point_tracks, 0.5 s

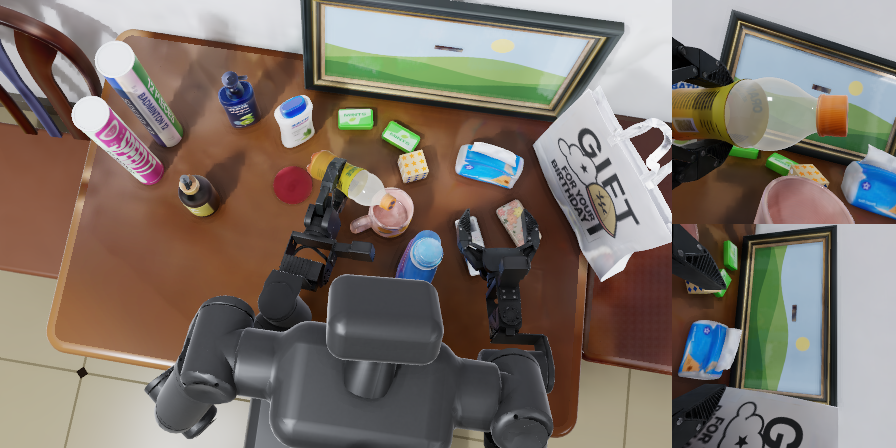R 324 -41 1349, 1 -90 43, 100 1 -1, 108. L 16 -118 1437, 33 -87 37, 22 45 87, 59. Camera 1534, -1 -20 -98
0: (503.1, 258.8, 1.298)
1: (465.3, 203.3, 1.350)
2: (529.2, 203.7, 1.349)
10: (324.7, 217.6, 1.393)
11: (347.2, 178.4, 1.471)
12: (339.4, 159.1, 1.402)

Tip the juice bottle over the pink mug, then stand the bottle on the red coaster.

10: (333.3, 213.7, 1.405)
11: (347.9, 166.9, 1.466)
12: (349.3, 156.8, 1.407)
